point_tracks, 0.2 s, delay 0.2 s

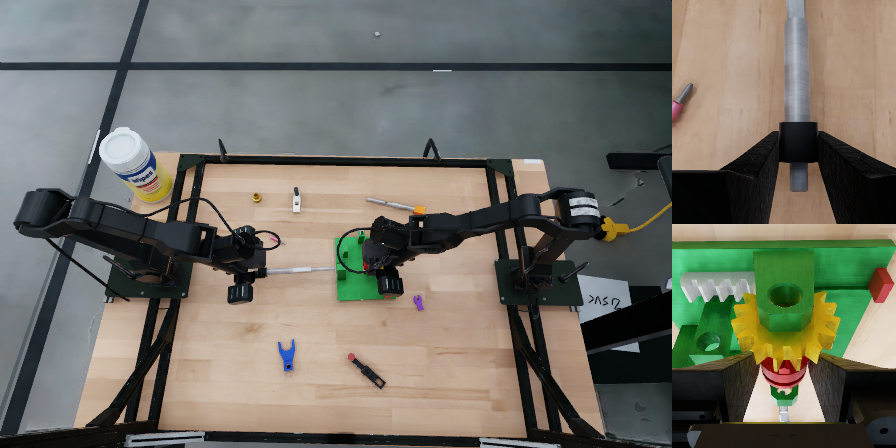R 90 108 1006, -50 39 77, 4 90 -43, 38. L -192 121 1000, 50 33 80, 5 91 -41, 22. Camera 1021, 0 -41 -91
0: (400.9, 250.6, 0.913)
1: (370.4, 255.8, 1.018)
2: (372.3, 277.3, 0.993)
10: (226.4, 259.2, 0.904)
11: (260.2, 279.5, 0.992)
12: (260.7, 263.7, 1.009)

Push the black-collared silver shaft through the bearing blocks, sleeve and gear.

0: (401.8, 250.8, 0.915)
1: (370.9, 256.5, 1.018)
2: (372.7, 276.8, 0.995)
10: (231.6, 258.5, 0.903)
11: (265.0, 276.7, 0.992)
12: (265.4, 265.5, 1.005)
